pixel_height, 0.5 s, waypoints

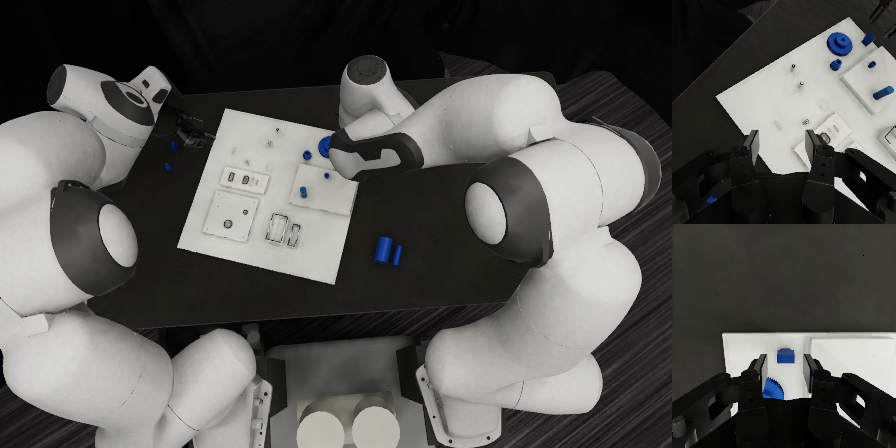R 39 1024 493, -2 100 -1, -23 -1 -97, 36. L -310 955 518, 49 85 20, 61 -17 -78, 46. Camera 1091, -1 95 30, 100 1 0

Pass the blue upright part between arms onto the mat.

R355159043499499498501 L223137137507513492499
